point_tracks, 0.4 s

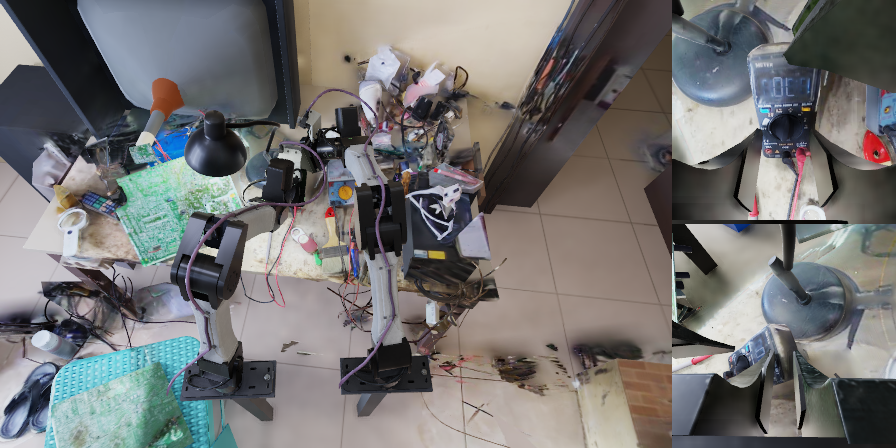R -103 -175 1094, -88 -3 48, 37 -69 62, 18. L -127 -95 1089, 9 -43 90, 99 15 -2, 47. Camera 948, 2 -53 -85
0: (336.7, 159.9, 1.036)
1: (296.5, 166.0, 1.082)
2: (302.3, 157.9, 1.106)
10: (281.6, 207.0, 0.981)
11: (302.3, 191.8, 1.088)
12: (278.9, 188.4, 1.090)

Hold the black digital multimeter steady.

0: (336.2, 160.9, 1.037)
1: (296.3, 167.5, 1.084)
2: (302.1, 159.7, 1.108)
10: (282.5, 206.2, 0.990)
11: (302.4, 191.5, 1.098)
12: (279.2, 188.4, 1.099)
